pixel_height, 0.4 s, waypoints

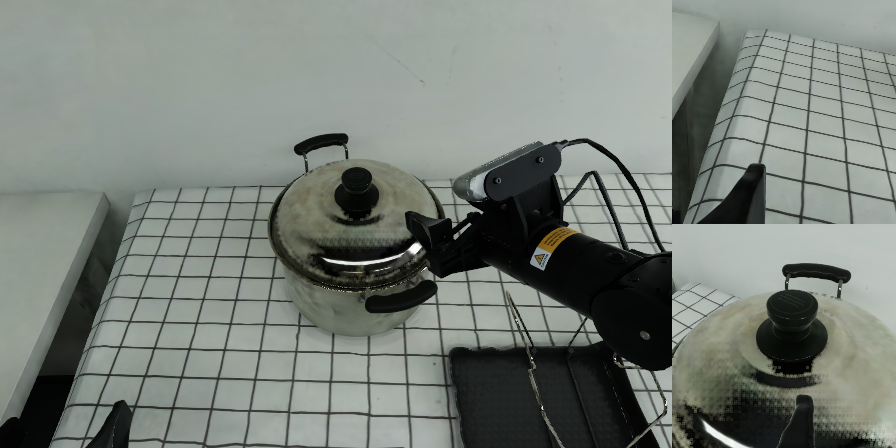R 100 364 355, -49 35 80, 85 1 52, 71. L -260 429 159, -1 30 95, 98 -17 6, 100. Camera 572, -3 73 68, 100 4 0

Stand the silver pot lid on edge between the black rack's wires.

R392196202504493502499
